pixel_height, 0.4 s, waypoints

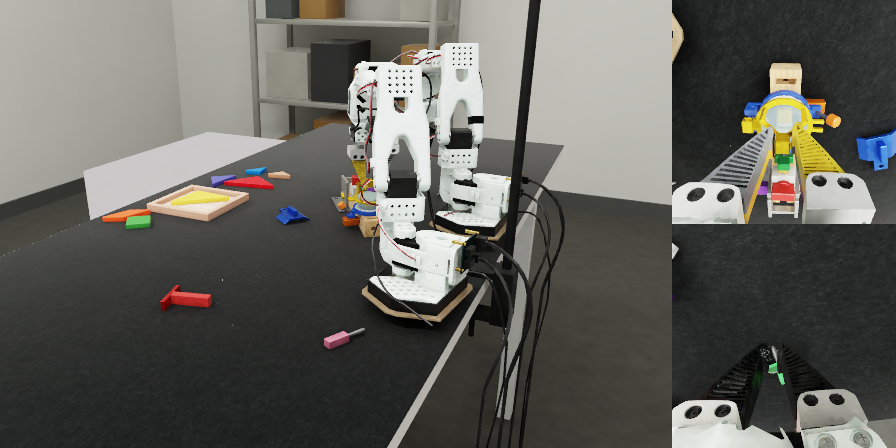R 162 266 1093, -1 100 1, 57 0 82, 0. L 40 259 892, -2 100 4, -99 -1 -17, 9. Camera 340, 0 35 94, 100 0 0

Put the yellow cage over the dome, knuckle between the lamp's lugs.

R426151074500500500500 L362185071499500500491
